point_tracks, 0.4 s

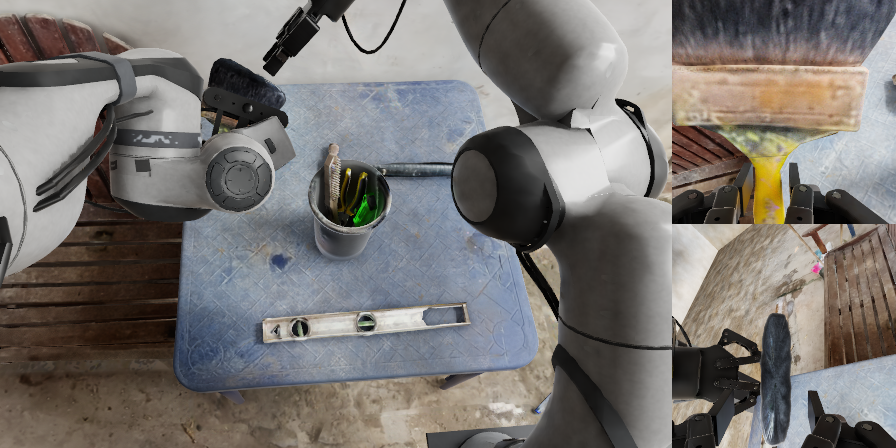R -106 -259 763, -68 68 27, -14 -49 86, 61. L -193 -122 819, -26 -22 94, 91 27 31, 32. Camera 1005, 5 -42 -91
0: (319.9, 3.4, 0.730)
1: (271.0, 68.9, 0.728)
2: (269.8, 59.0, 0.798)
10: (227.9, 160.0, 0.707)
11: (239.3, 158.6, 0.828)
12: (209.7, 149.0, 0.811)

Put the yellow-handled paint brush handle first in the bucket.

0: (307.4, 18.8, 0.738)
1: (258.9, 83.6, 0.737)
2: (258.8, 72.7, 0.806)
10: (227.9, 159.6, 0.706)
11: (230.5, 155.3, 0.822)
12: (219.0, 151.6, 0.816)
